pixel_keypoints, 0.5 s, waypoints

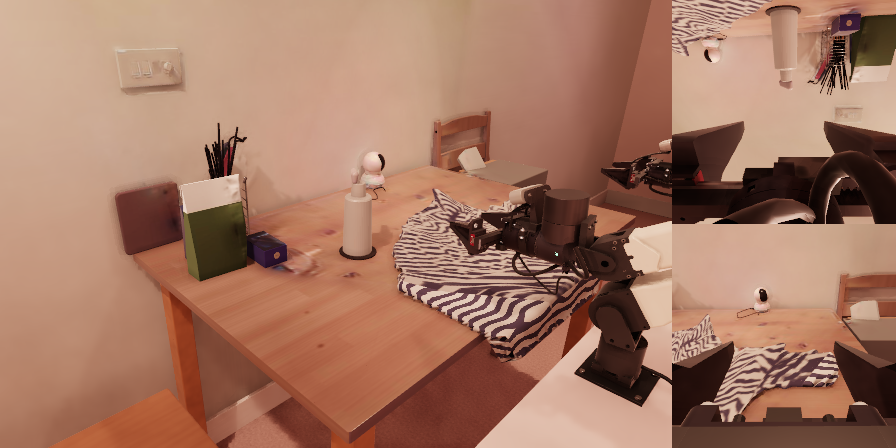R 707 -142 1211, -71 -23 67, 71 -25 66, 88. L 248 -4 867, -59 -24 77, -81 19 -56, 88. Camera 516, 0 -92 -39

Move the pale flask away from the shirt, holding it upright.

L579522665529501685575492646
